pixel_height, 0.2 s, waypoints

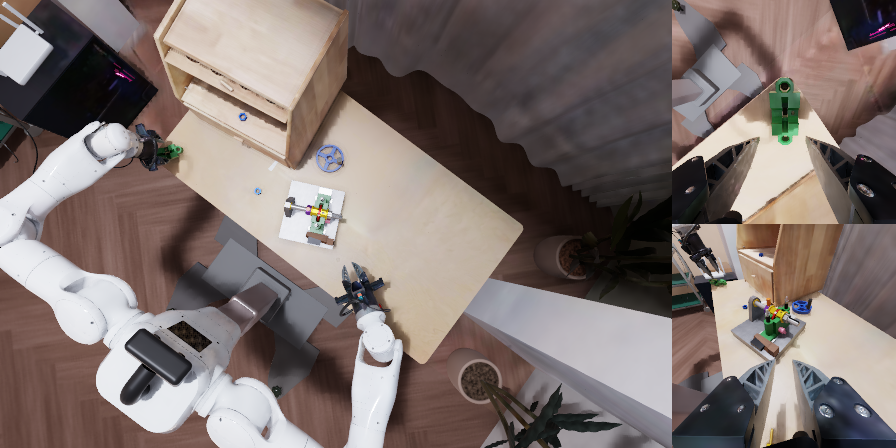R 40 1116 -79, -33 61 72, 91 -2 42, 21. L -573 1206 310, 15 98 16, -28 -11 95, 57. Camera 1280, 0 100 5, 100 0 0

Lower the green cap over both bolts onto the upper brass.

R350269164500499499499 L164152044500500500501
